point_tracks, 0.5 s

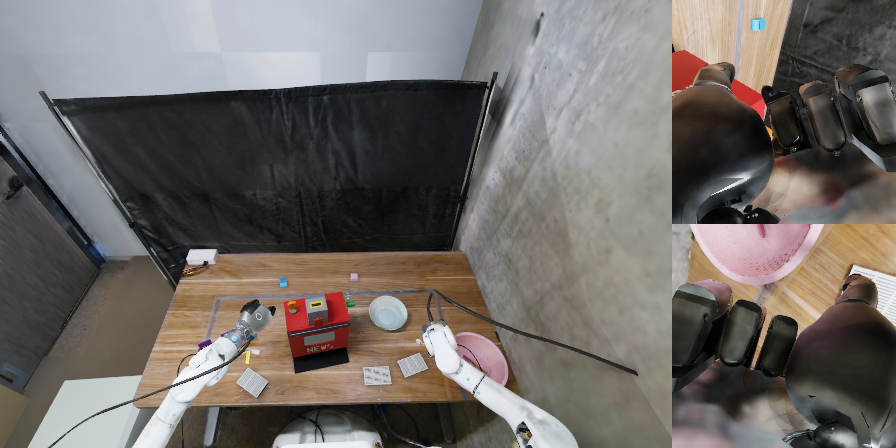R 370 462 1225, 19 81 56, -27 59 -76, 68, tips -4 -119 247, -4 -200 248, 13 -140 144, 30 -147 140, 45 -146 122. L -254 324 1122, -20 19 96, 43 -86 26, 34, tips -41 137 239, -41 179 239, -17 145 148, 0 151 137, 18 158 128. Camera 1340, 1 -71 -71
0: (433.2, 326.1, 1.158)
1: (434.4, 336.2, 1.258)
2: (433.5, 356.7, 1.191)
3: (-0.004, -0.119, 0.247)
4: (-0.004, -0.200, 0.248)
5: (0.013, -0.140, 0.144)
6: (0.030, -0.147, 0.140)
7: (0.045, -0.146, 0.122)
10: (261.6, 321.0, 1.007)
11: (266.3, 310.5, 1.129)
12: (258.7, 325.1, 1.115)
13: (-0.041, 0.137, 0.239)
14: (-0.041, 0.179, 0.239)
15: (-0.017, 0.145, 0.148)
16: (0.000, 0.151, 0.137)
17: (0.018, 0.158, 0.128)

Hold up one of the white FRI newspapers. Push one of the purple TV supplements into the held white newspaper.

0: (417.7, 334.4, 1.143)
1: (418.7, 342.1, 1.249)
2: (420.3, 364.7, 1.178)
4: (-0.003, -0.199, 0.248)
10: (244.4, 321.2, 1.055)
11: (249.7, 314.6, 1.177)
12: (245.9, 330.7, 1.157)
13: (-0.040, 0.137, 0.239)
14: (-0.040, 0.178, 0.238)
